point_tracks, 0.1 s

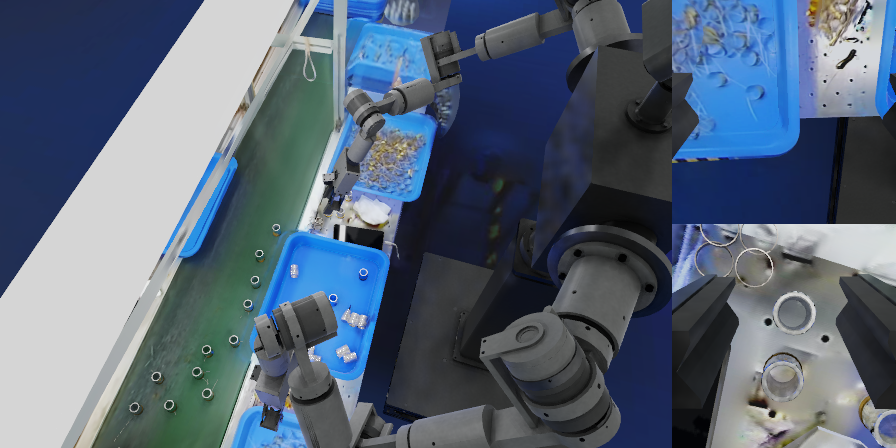R -25 -63 1472, -34 52 79, -4 -84 54, 43. L -99 334 969, -2 53 85, 29 -81 51, 74. Camera 1275, 0 -54 -84
0: (341.7, 179.1, 1.378)
1: (328.0, 211.6, 1.455)
2: (327.4, 194.2, 1.489)
10: (280.3, 379.0, 0.867)
11: (293.2, 371.8, 0.993)
12: (276.8, 419.5, 0.945)

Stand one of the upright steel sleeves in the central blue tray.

0: (341.8, 179.8, 1.380)
1: (328.5, 212.5, 1.457)
2: (327.9, 194.9, 1.492)
10: (279.2, 378.3, 0.866)
11: (292.2, 371.2, 0.992)
12: (275.8, 418.9, 0.944)
